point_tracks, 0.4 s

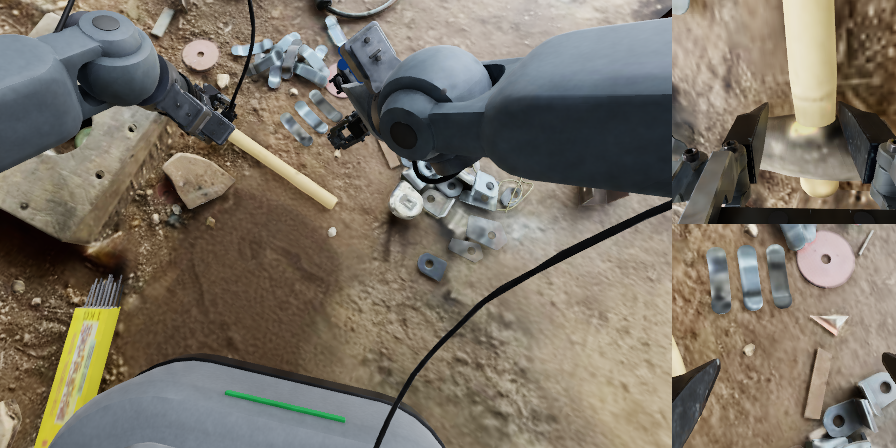R 41 -183 602, -15 -26 95, 79 -61 -5, 101. L -219 -197 725, 16 -1 99, -63 77 10, 45. Camera 708, 0 -18 -98
0: (379.7, 111.6, 0.487)
1: (332.0, 136.5, 0.604)
2: (390.0, 91.2, 0.599)
10: (194.0, 107.2, 0.607)
11: (217.0, 138.9, 0.729)
12: (236.4, 112.9, 0.722)

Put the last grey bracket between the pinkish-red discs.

0: (379.7, 111.6, 0.487)
1: (331.9, 136.5, 0.604)
2: (390.0, 91.0, 0.599)
10: (181.8, 96.6, 0.567)
11: (205.5, 134.0, 0.688)
12: (227.2, 107.1, 0.684)
